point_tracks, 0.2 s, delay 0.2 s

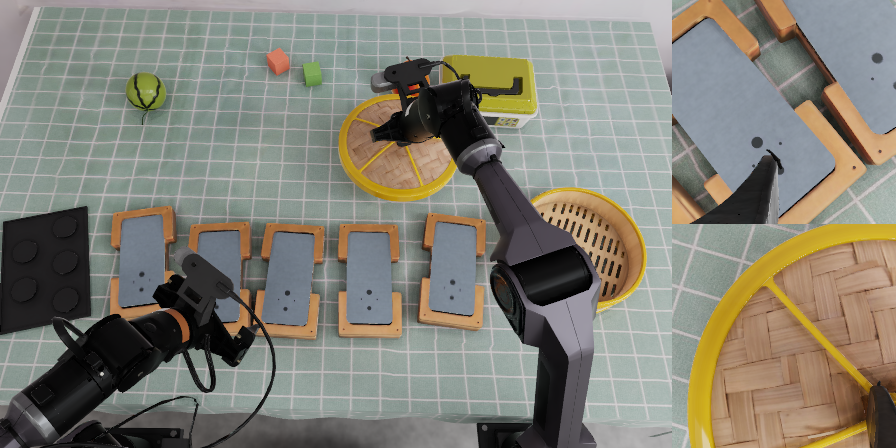R 114 -161 891, -16 -3 99, 95 -28 15, 13. L -160 127 752, 30 -3 95, 80 55 -24, 95. Camera 872, 1 -40 -91
0: (425.5, 118.8, 0.773)
1: (393.4, 132.9, 0.889)
2: (411.0, 128.1, 0.894)
10: (176.9, 329.5, 0.637)
11: (256.0, 335.0, 0.738)
12: (196.8, 288.0, 0.765)

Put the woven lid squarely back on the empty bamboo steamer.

0: (466.3, 130.3, 0.734)
1: (435.1, 139.8, 0.852)
2: (446.8, 138.0, 0.854)
10: (176.8, 329.5, 0.637)
11: (256.0, 335.1, 0.738)
12: (196.7, 288.0, 0.765)
